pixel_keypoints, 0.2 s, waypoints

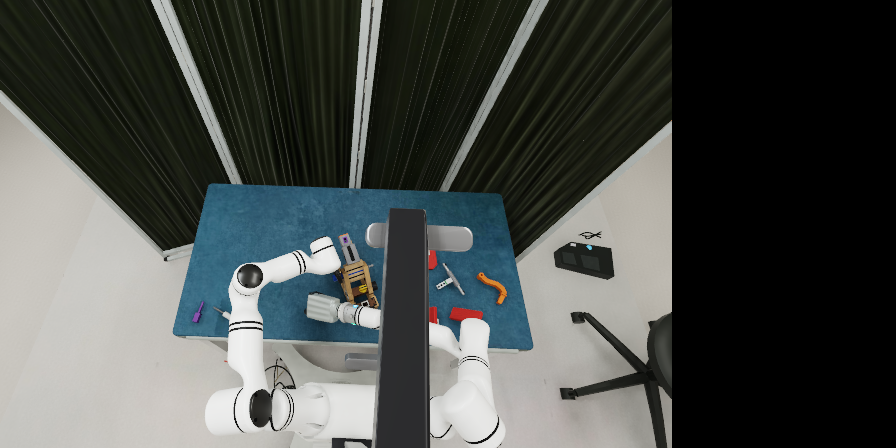R -52 293 1254, 1 23 97, -100 -4 2, 63, tips -9 62 134, -8 143 141, -15 90 84, -33 89 79, -52 94 76. L 6 180 1212, 45 80 40, -26 -31 91, 47, tips -7 59 137, -6 126 144, 5 84 86, 23 85 82, 42 91 79. Camera 1268, 1 -48 -88

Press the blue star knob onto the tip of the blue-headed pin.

R483625501488626501482626500t499512499i500488498r500500500 L485539499501578483502582518t500512497i501488496m500500500r500500500
